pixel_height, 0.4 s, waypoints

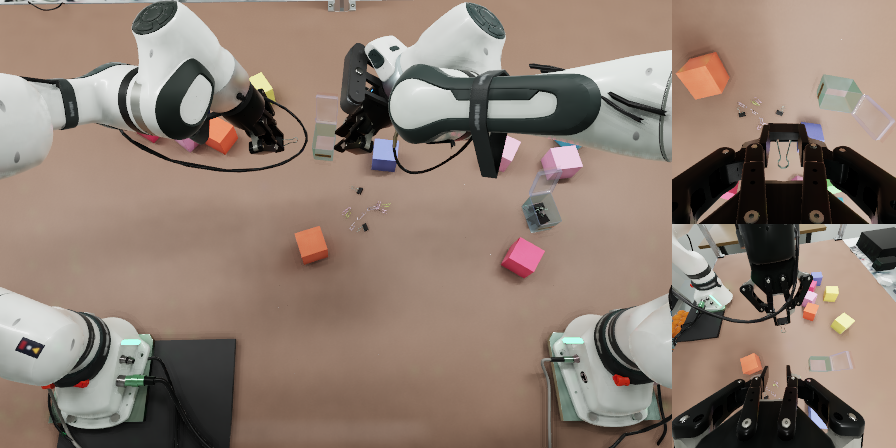R 2 769 464, -56 83 -2, 8 8 99, 33. L -128 797 478, 34 94 2, -6 0 100, 29. Camera 1036, -1 94 35, 100 1 0

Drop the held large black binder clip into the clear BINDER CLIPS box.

R316127281509486513499 L277141239500500500471
